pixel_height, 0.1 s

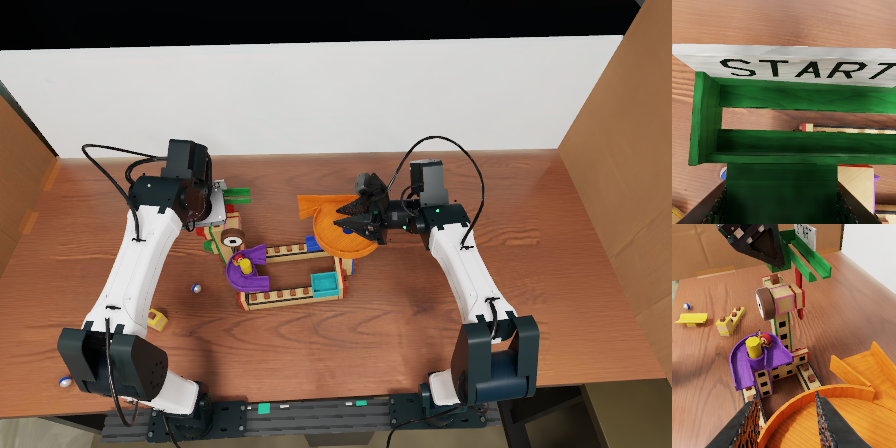R 15 663 468, -94 29 17, 17 0 98, 29. L -270 697 502, -7 86 51, 99 0 15, 44. Camera 964, 0 83 56, 100 0 0

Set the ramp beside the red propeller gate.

R343217301500500500501 L208216270503502500456
